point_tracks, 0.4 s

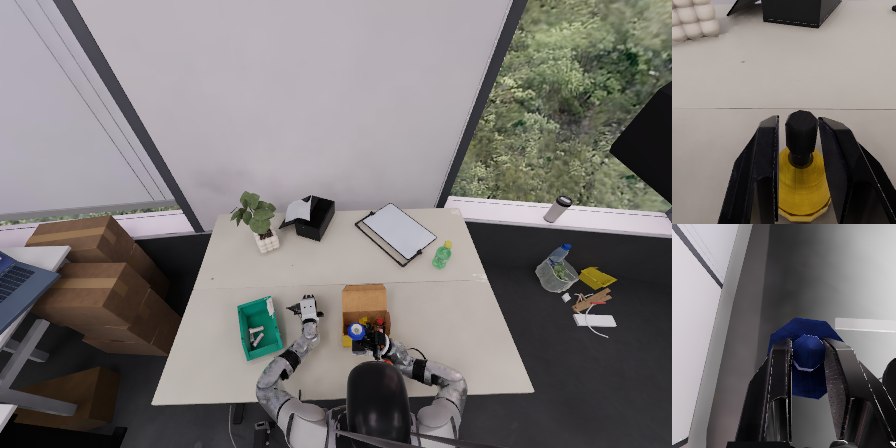R 56 300 778, -70 -49 -51, -4 75 -66, 17. L -102 275 1059, -10 -55 83, 99 -7 7, 22. Camera 1039, -1 -65 -76
0: (383.2, 345.2, 0.839)
1: (356.2, 326.6, 0.790)
2: (356.3, 340.1, 0.765)
10: (309.5, 324.5, 0.959)
11: (314.3, 296.9, 1.060)
12: (303.2, 298.0, 1.058)

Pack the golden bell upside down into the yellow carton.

0: (383.2, 345.2, 0.839)
1: (356.3, 329.6, 0.784)
2: (356.3, 336.9, 0.771)
10: (309.6, 323.8, 0.959)
11: (313.8, 296.3, 1.060)
12: (304.0, 297.3, 1.057)
